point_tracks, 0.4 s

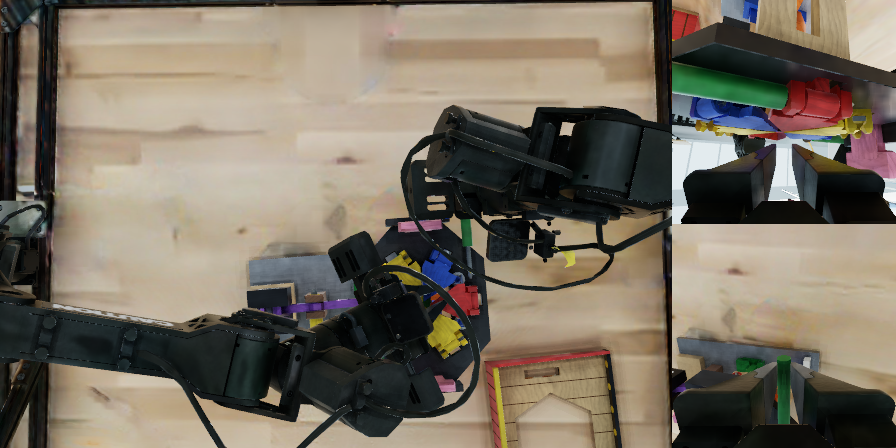R 145 -35 696, -23 6 97, 97 -6 23, 10. L 105 80 676, 78 -29 56, -41 -91 10, 13. Camera 870, -3 -5 -100
0: (522.0, 178.7, 0.580)
1: (453.9, 193.4, 0.693)
2: (478.8, 192.1, 0.700)
10: (348.0, 342.3, 0.609)
11: (426.7, 284.3, 0.678)
12: (439.8, 312.4, 0.674)

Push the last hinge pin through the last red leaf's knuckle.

0: (521.9, 178.6, 0.580)
1: (458.0, 193.1, 0.694)
2: (474.7, 192.2, 0.699)
10: (347.7, 341.5, 0.615)
11: (426.1, 284.3, 0.684)
12: (438.8, 311.6, 0.680)
